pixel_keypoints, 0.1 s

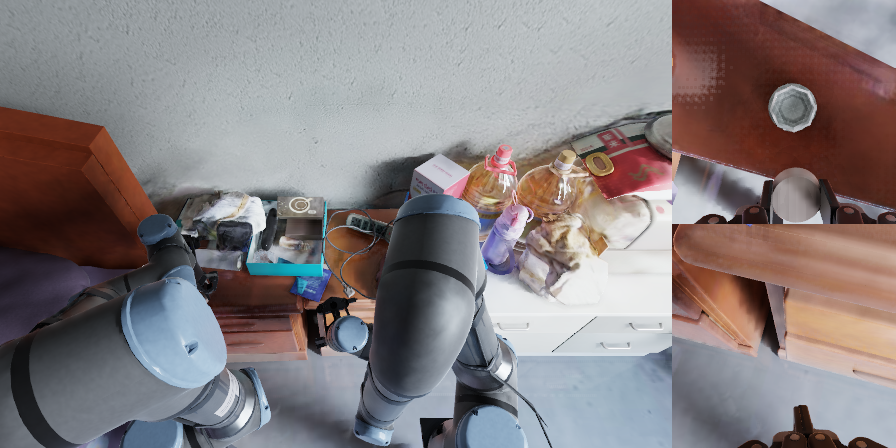R -4 338 1031, -11 34 93, 96 -22 19, 0. L -380 207 983, 2 64 77, 95 -24 18, 35. Camera 1299, -2 -64 -77

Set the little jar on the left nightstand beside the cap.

L354580521372611516365613522
